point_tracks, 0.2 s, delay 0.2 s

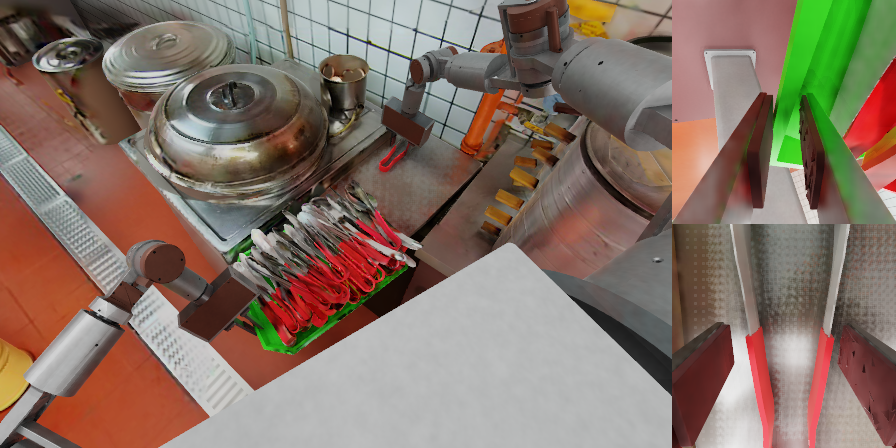R 213 -258 1068, 1 42 91, 76 59 -28, 52. L -192 246 763, 53 62 58, 72 -69 8, 13. Base. Head -30 56. Camera 764, 0 -57 -82
0: (406.6, 121.2, 0.959)
1: (391.2, 141.1, 1.078)
2: (408.8, 152.3, 1.058)
10: (218.1, 303.4, 0.692)
11: (260.5, 322.2, 0.764)
12: (250.5, 332.0, 0.761)
base: (0.000, 0.000, 0.000)
head: (-0.522, 0.976)

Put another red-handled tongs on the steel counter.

0: (406.9, 115.2, 0.928)
1: (391.2, 137.0, 1.047)
2: (409.0, 147.9, 1.027)
10: (218.0, 303.3, 0.692)
11: (258.5, 324.1, 0.763)
12: (252.3, 330.1, 0.762)
base: (0.000, 0.000, -0.001)
